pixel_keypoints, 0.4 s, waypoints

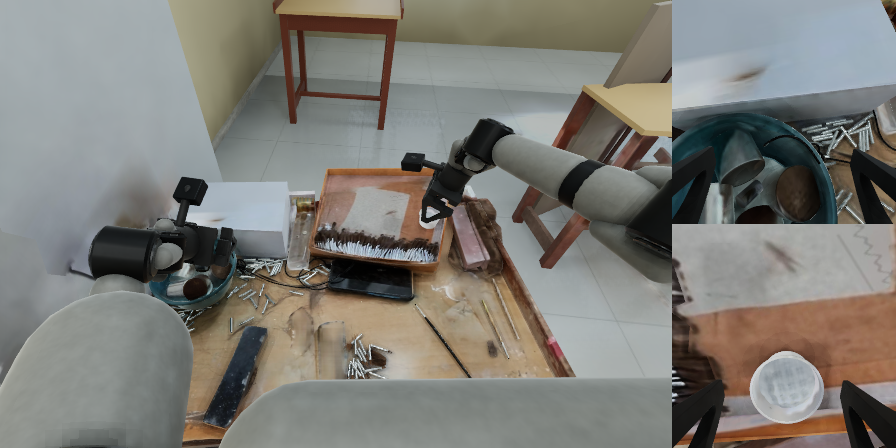R 217 -36 764, -25 59 77, 42 -65 63, 73. L -242 31 643, 13 0 99, 98 15 -13, 88. Base. Camera 612, 1 -69 -73

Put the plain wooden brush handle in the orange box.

R636422450607492470606476427 L338530500403531499350518501
